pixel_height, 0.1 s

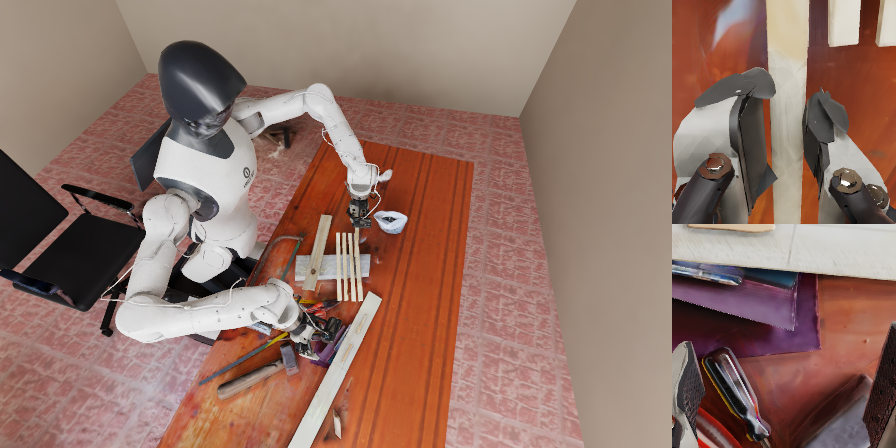R -49 1040 342, 49 85 -20, -38 0 -93, 78. L 90 1101 861, -2 98 -20, -100 -1 5, 13. Camera 1170, 0 79 62, 100 0 0

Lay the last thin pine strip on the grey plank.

R319345130500500500501 L361237069499497499487
